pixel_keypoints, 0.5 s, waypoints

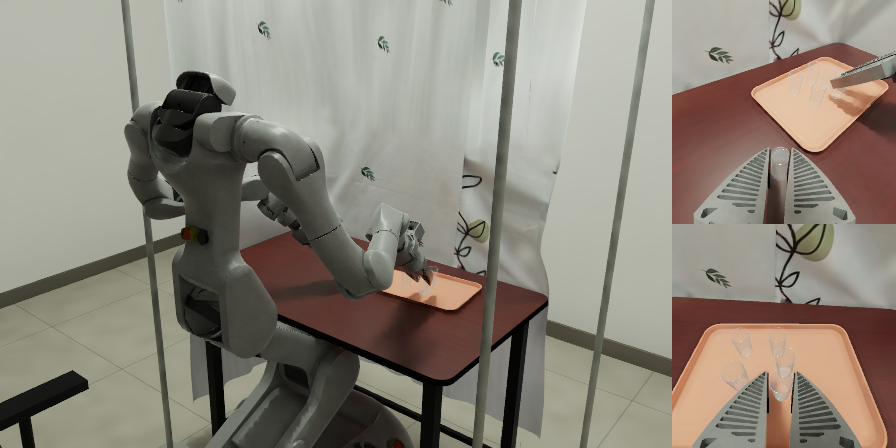R 257 163 2000, 41 47 79, 82 20 -54, 32. L 57 139 2078, 68 60 41, 25 33 -91, 25. Camera 890, 0 -94 -34

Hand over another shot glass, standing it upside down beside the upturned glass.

R575536492581559491595565493 L492533500520571502516564498
